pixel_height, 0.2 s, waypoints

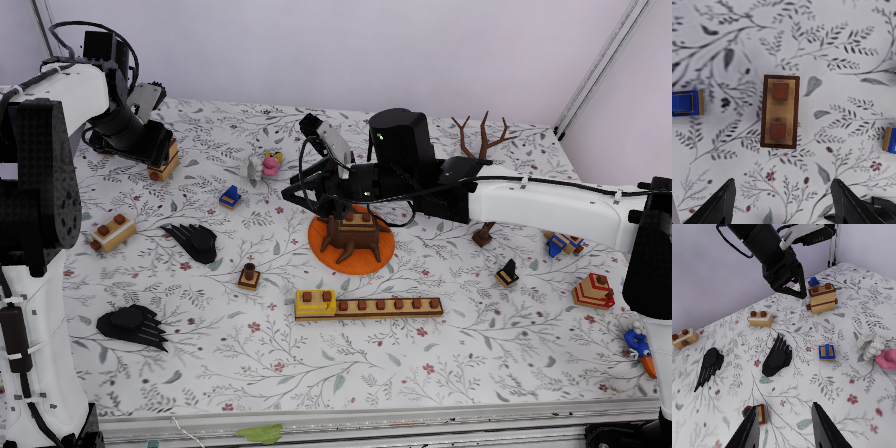R 16 529 498, -87 44 21, 33 21 92, 39. L -245 605 612, 9 90 43, 98 0 -21, 68. Camera 699, 12 77 63, 99 -15 0

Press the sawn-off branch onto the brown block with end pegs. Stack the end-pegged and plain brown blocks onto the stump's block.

R286213135507492484499 L146147092508506498501
